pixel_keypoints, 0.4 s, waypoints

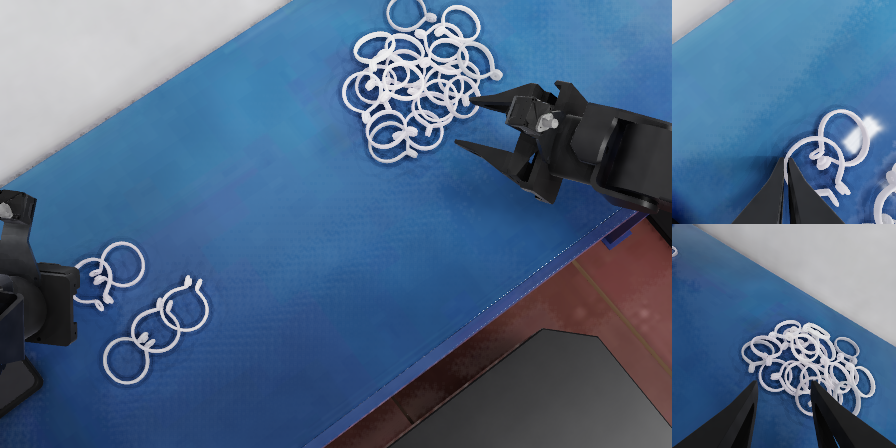R 134 -96 861, -80 -27 54, 34 -94 2, 40. L -269 57 886, 19 -20 96, 98 8 -18, 3. Base. Camera 885, 0 -26 -97

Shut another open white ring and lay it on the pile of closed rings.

R720476478593457480618362472 L170622462245565467228565467 B500500500
